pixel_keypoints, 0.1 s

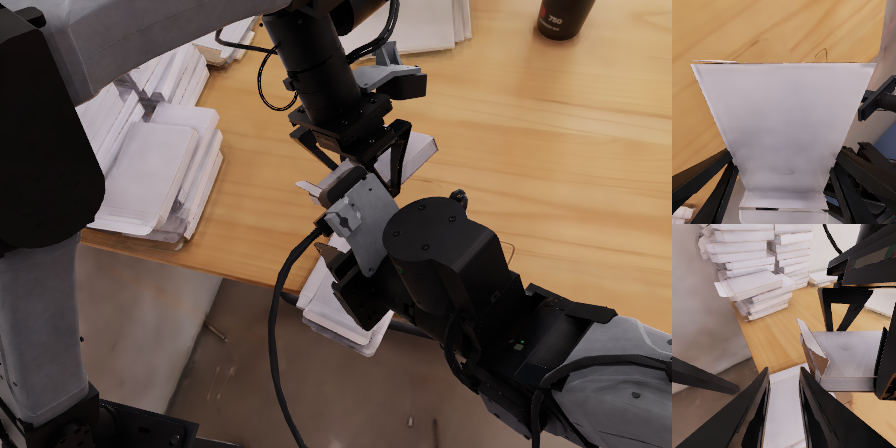R 0 17 493, -58 -31 76, 70 -66 27, 32. L 32 -55 529, 37 71 60, 57 34 -75, 86. Camera 558, -10 -46 -88

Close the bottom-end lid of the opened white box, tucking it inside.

R582590485478543484517488486 L484280498554443509498404499
